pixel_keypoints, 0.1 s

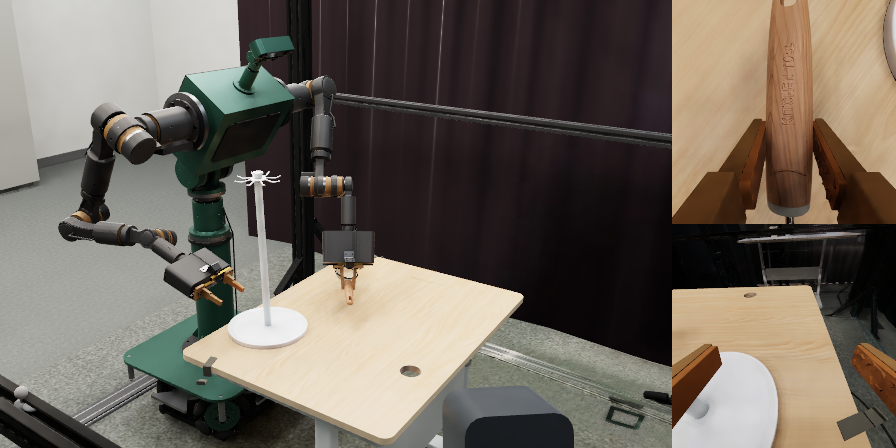R -260 171 1611, 80 48 -36, -54 32 -78, 72. L 34 168 1826, -1 99 -13, -100 -1 -6, 22. Camera 857, 0 -94 -34

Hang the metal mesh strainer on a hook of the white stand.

R357560508407574510385601510 L508514505500577499507578498
